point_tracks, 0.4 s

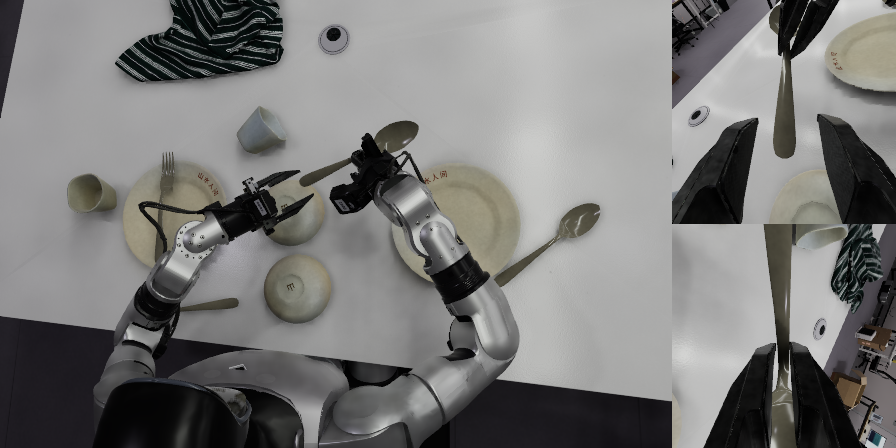R 33 -99 759, -32 -43 84, -48 -69 -54, 7. L -53 -58 762, 83 -47 30, 45 88 11, 35. Camera 850, -18 -16 -97
0: (390.8, 187.4, 0.658)
1: (362.2, 164.8, 0.766)
2: (353.8, 151.0, 0.752)
10: (229.7, 222.8, 0.726)
11: (309.1, 202.1, 0.765)
12: (292.3, 169.6, 0.759)

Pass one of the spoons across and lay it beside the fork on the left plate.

0: (390.8, 187.4, 0.658)
1: (361.1, 163.0, 0.765)
2: (355.0, 152.9, 0.754)
10: (257.6, 207.0, 0.744)
11: (332.4, 187.0, 0.788)
12: (317.2, 157.2, 0.782)
